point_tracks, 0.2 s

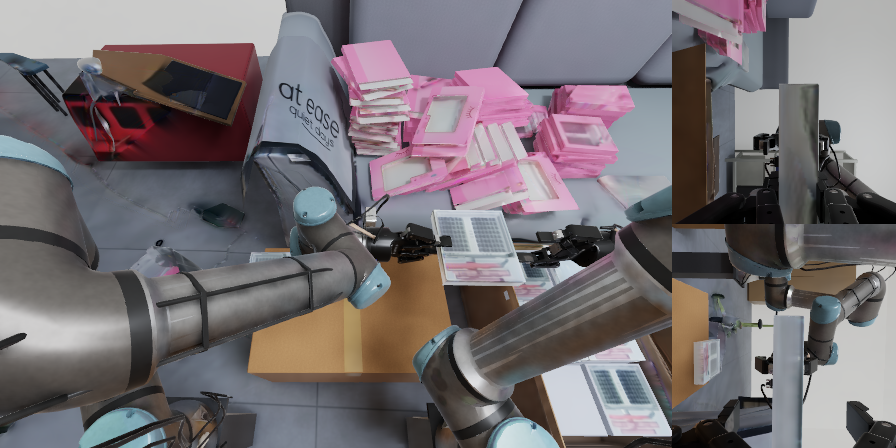R 399 50 616, -100 -2 3, -2 -53 -85, 87. L 229 46 625, 100 1 -1, 0 -54 -84, 30. Camera 778, -1 -53 -85
0: (583.8, 249.0, 0.612)
1: (512.8, 258.6, 0.662)
2: (539.8, 235.1, 0.571)
10: (386.8, 244.8, 0.627)
11: (446.8, 239.9, 0.604)
12: (439.7, 251.0, 0.646)

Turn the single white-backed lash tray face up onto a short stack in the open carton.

0: (582.0, 248.6, 0.612)
1: (511.0, 258.2, 0.660)
2: (538.5, 234.4, 0.569)
10: (386.8, 244.8, 0.627)
11: (444.6, 243.4, 0.616)
12: (441.7, 247.8, 0.633)
